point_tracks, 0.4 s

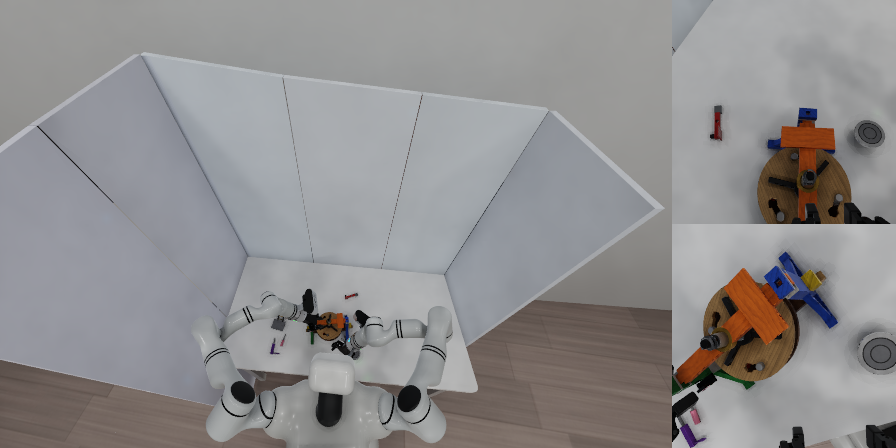R 18 554 1100, -35 60 72, 80 59 -10, 62. L -74 440 1146, 50 49 71, 14 77 -63, 28. Camera 1334, -2 -63 -77
0: (351.2, 345.8, 1.014)
1: (332.6, 346.9, 1.105)
2: (347.8, 359.2, 1.096)
10: (303.8, 316.0, 1.061)
11: (320.0, 327.8, 1.131)
12: (319.0, 317.0, 1.162)

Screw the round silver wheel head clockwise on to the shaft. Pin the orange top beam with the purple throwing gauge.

0: (353.0, 344.4, 1.017)
1: (335.0, 347.5, 1.106)
2: (352.0, 356.1, 1.105)
10: (293.7, 322.6, 1.008)
11: (312.9, 331.2, 1.085)
12: (310.6, 320.1, 1.113)
